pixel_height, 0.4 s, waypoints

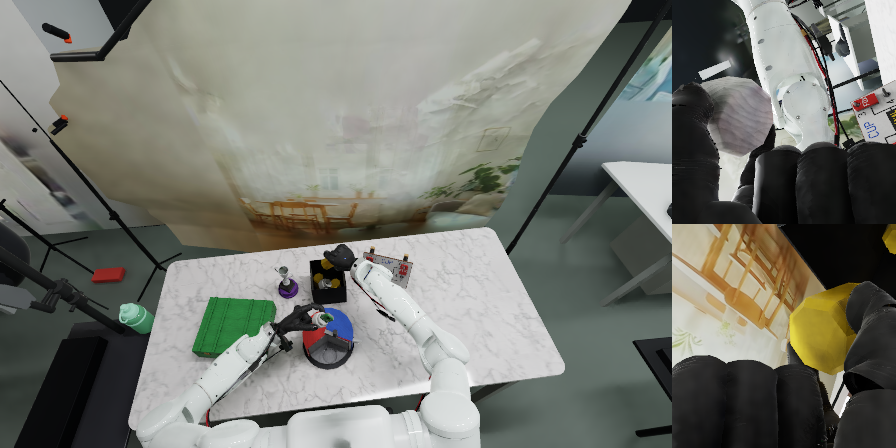R -43 1097 688, -48 84 25, 46 48 -75, 42, tips -2 -109 204, -2 -165 202, -9 -122 125, 3 -126 100, 12 -120 79. L -84 1006 395, 87 -37 -33, 42 19 89, 44, tips -30 111 221, -23 164 202, -22 124 120, -8 125 110, 5 126 101. Camera 1296, -2 78 62, 100 3 0

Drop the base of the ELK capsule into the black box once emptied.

R334260185499501500487t500500500i500500500 L320321290499500500486t500500500i500500500m500500500
